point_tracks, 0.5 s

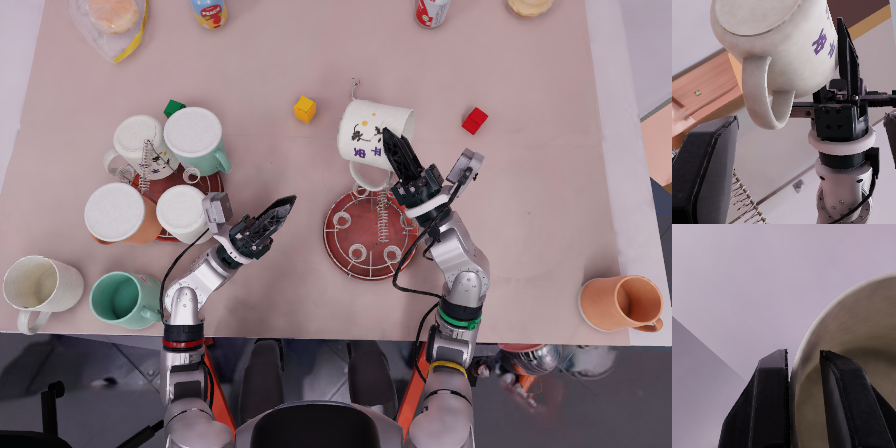R 73 -119 606, -50 -86 -11, 38 -33 86, 12. L -73 -28 679, 75 -62 -24, -5 31 -95, 54. Camera 853, 2 -26 -97
0: (432.2, 212.5, 0.620)
1: (386.8, 137.2, 0.592)
2: (393.4, 133.3, 0.620)
10: (232.2, 253.3, 0.707)
11: (283.7, 212.2, 0.643)
12: (291.3, 199.1, 0.714)

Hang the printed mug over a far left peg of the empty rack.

0: (408.8, 219.4, 0.608)
1: (365.5, 141.7, 0.574)
2: (368.8, 138.5, 0.592)
10: (235.3, 248.8, 0.702)
11: (283.4, 209.0, 0.630)
12: (295.4, 195.0, 0.700)
